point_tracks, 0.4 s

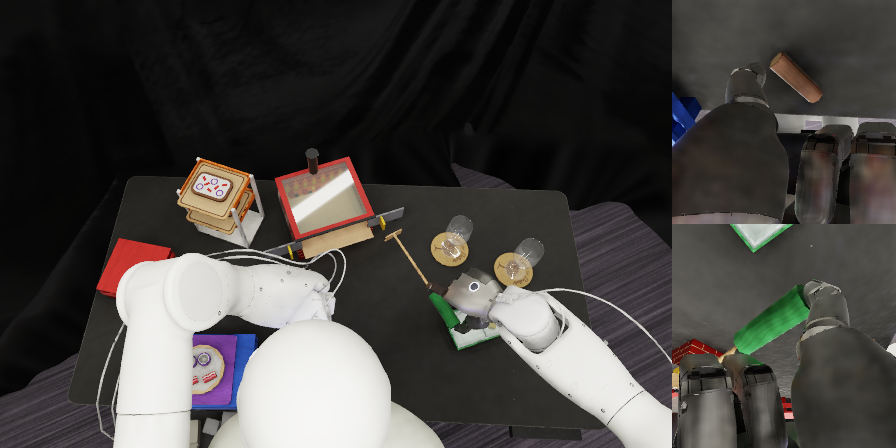R 246 178 1069, -4 34 94, 49 83 -28, 80, tips -59 -53 202, -60 -148 199, -28 -76 99, -8 -78 93, 10 -84 81. L -30 324 1082, 1 45 89, 64 69 -36, 80, tips -56 55 201, -55 150 201, -19 77 101, 2 79 94, 20 86 84. Camera 1165, -1 -46 -89
0: (466.9, 295.5, 0.956)
1: (438.2, 287.2, 1.083)
2: (463.9, 327.7, 1.055)
3: (-0.059, -0.053, 0.202)
4: (-0.060, -0.148, 0.199)
5: (-0.028, -0.076, 0.099)
6: (-0.008, -0.078, 0.093)
7: (0.010, -0.084, 0.081)
10: (320.1, 362.1, 0.975)
11: (336.9, 392.0, 1.064)
12: (308.1, 355.5, 1.099)
13: (-0.056, 0.055, 0.201)
14: (-0.055, 0.150, 0.201)
15: (-0.019, 0.077, 0.101)
16: (0.002, 0.079, 0.094)
17: (0.020, 0.086, 0.084)

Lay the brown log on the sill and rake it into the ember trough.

0: (466.9, 295.6, 0.956)
1: (443.7, 295.9, 1.077)
2: (458.3, 318.9, 1.061)
3: (-0.060, -0.052, 0.202)
4: (-0.059, -0.148, 0.199)
6: (-0.008, -0.078, 0.092)
10: (320.1, 367.0, 1.004)
11: (336.8, 396.2, 1.092)
12: (308.0, 359.7, 1.129)
13: (-0.055, 0.055, 0.201)
